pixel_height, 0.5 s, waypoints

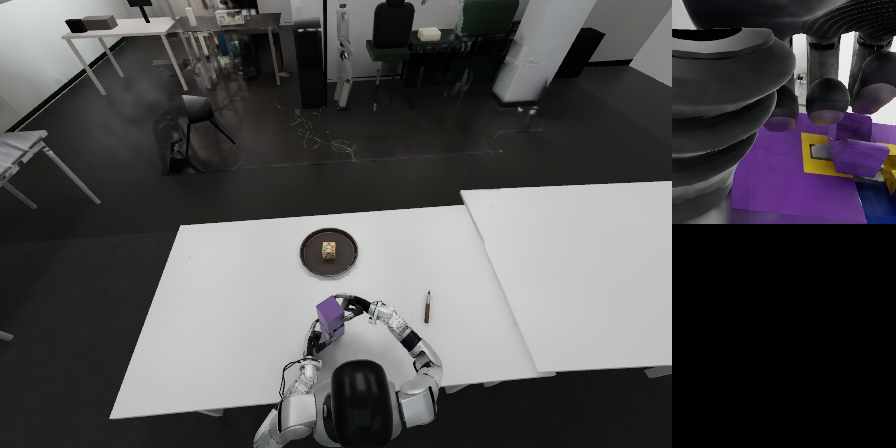R -9 894 360, -84 0 -54, 54 -1 -84, 68, tips -13 -63 135, -13 -146 129, 4 -79 86, 19 -84 84, 33 -87 74. L -52 1001 331, 79 26 55, -57 0 82, 69, tips -18 58 138, -20 142 132, -1 79 85, 14 83 83, 28 83 77. Camera 1062, -1 77 64, 100 2 0

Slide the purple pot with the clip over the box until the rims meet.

R338312163500500500457t500500500i500500500m500500500r500500500 L327331061500500500457t500499500i500500500
